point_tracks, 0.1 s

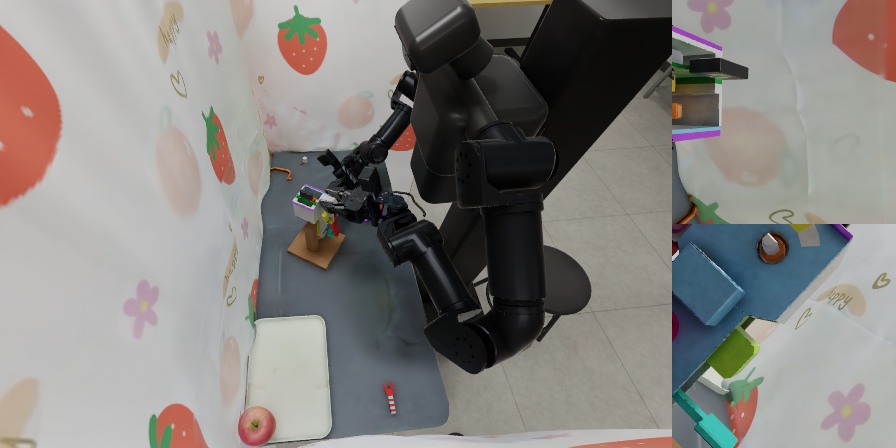R -34 -47 1023, -47 72 -51, -61 15 78, 43. L -24 -71 882, -86 -22 46, 45 -74 50, 34. Camera 956, 0 -56 -83
0: (342.5, 185.1, 1.084)
1: (331.4, 207.7, 0.999)
2: (320.0, 211.3, 1.048)
10: (366.4, 207.1, 0.827)
11: (332.0, 192.1, 0.895)
12: (323.0, 205.6, 0.869)

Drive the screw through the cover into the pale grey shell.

0: (343.5, 185.8, 1.084)
1: (332.7, 208.6, 0.999)
2: (320.7, 211.7, 1.047)
10: (366.4, 207.2, 0.827)
11: (329.3, 196.4, 0.887)
12: (325.9, 201.4, 0.877)
